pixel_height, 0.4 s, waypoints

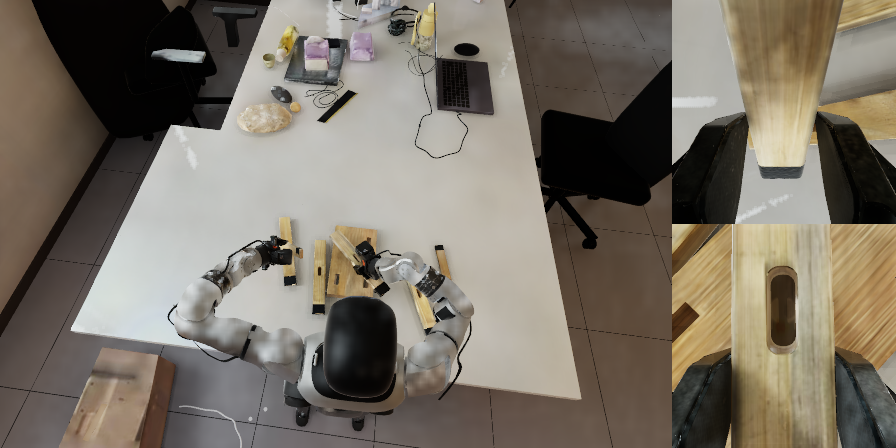R 98 981 456, -35 82 46, 79 0 61, 35. L -115 928 482, 49 65 58, -2 68 -74, 25. Camera 1057, 2 86 52, 100 -3 0

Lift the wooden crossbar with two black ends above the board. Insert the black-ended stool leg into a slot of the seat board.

R358261068499491498465 L295244143490478467475
